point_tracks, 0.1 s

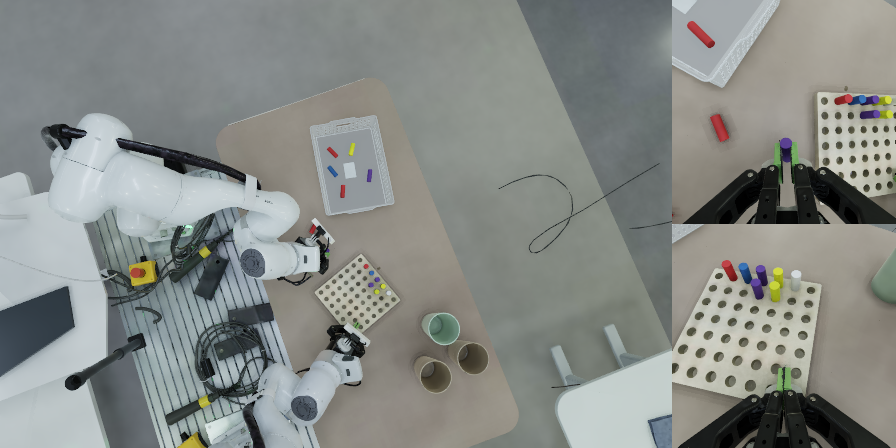R 57 311 1378, 40 -40 83, 79 61 -8, 0. L -36 89 1365, 47 -1 88, 65 69 -33, 12. Camera 1437, 0 -14 -99
0: (339.5, 352.0, 1.279)
1: (352.4, 324.8, 1.379)
2: (357.6, 329.0, 1.377)
10: (302.6, 256.6, 1.259)
11: (327.3, 257.4, 1.360)
12: (320.5, 249.8, 1.371)

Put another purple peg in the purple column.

0: (339.2, 352.1, 1.281)
1: (352.0, 325.1, 1.381)
2: (357.2, 329.3, 1.380)
10: (305.3, 264.5, 1.259)
11: (331.4, 262.4, 1.356)
12: (327.8, 257.0, 1.363)
